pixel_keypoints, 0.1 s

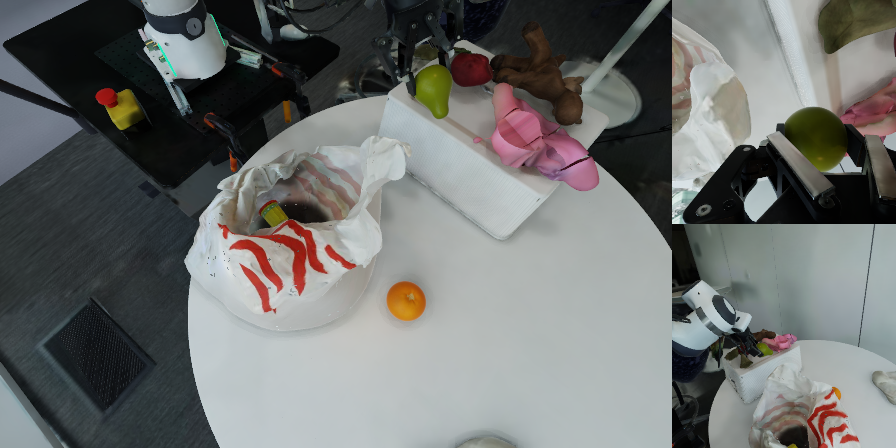R 154 -239 515, 39 68 61, 88 -48 -3, 59. Camera 614, 0 -45 -89

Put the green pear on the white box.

R597152517601280515622263511
